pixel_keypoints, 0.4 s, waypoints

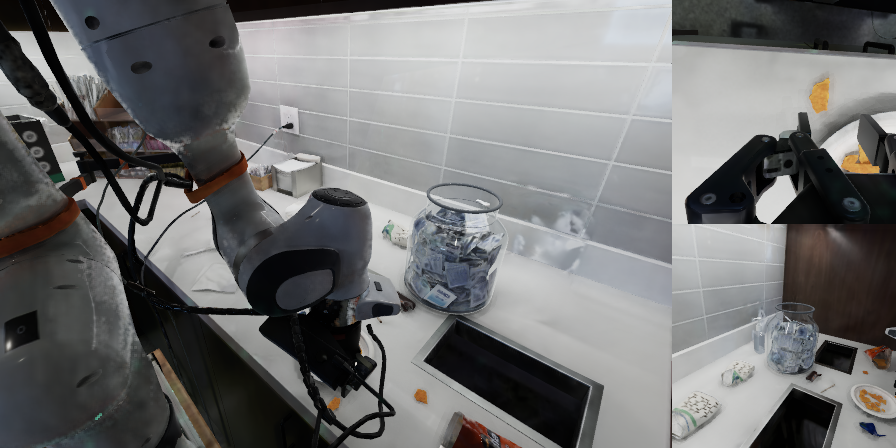R 1 269 564, -1 88 47, -76 -31 57, 41. Camera 550, -1 -88 -48

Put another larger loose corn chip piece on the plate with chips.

R500659486514754483484720489
